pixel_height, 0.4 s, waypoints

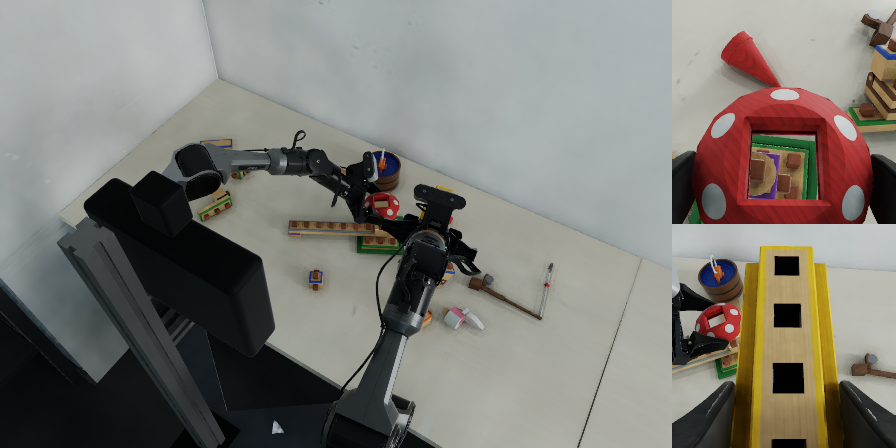R 166 803 603, 20 64 74, 93 11 -35, 52. L 94 1032 848, 72 70 1, 3 -2 -100, 86. Camera 1176, -1 79 61, 100 1 0

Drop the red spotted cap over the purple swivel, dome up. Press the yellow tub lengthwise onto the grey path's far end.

R431229370501501500459 L379207121505510507459
